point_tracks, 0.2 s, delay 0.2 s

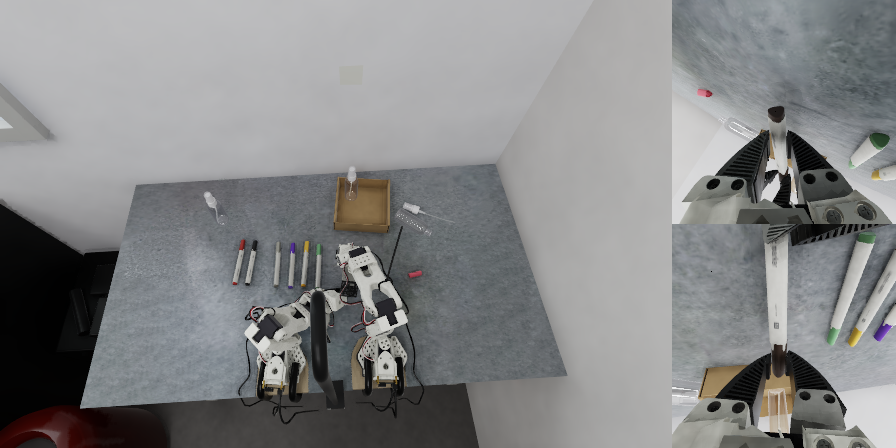R 19 81 891, -12 11 99, -99 -11 -10, 10. L 11 166 883, 52 -16 84, -85 -1 53, 11. Camera 891, -2 -48 -88
0: (351.2, 255.3, 0.772)
1: (349.6, 257.1, 0.892)
2: (337.6, 255.8, 0.889)
10: (312.6, 308.3, 0.782)
11: (335.1, 290.3, 0.891)
12: (346.0, 291.7, 0.875)

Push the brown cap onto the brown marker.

0: (350.0, 243.9, 0.769)
1: (353.7, 254.1, 0.886)
2: (336.2, 253.0, 0.883)
10: (311.9, 310.3, 0.785)
11: (337.7, 288.8, 0.887)
12: (344.4, 289.7, 0.876)
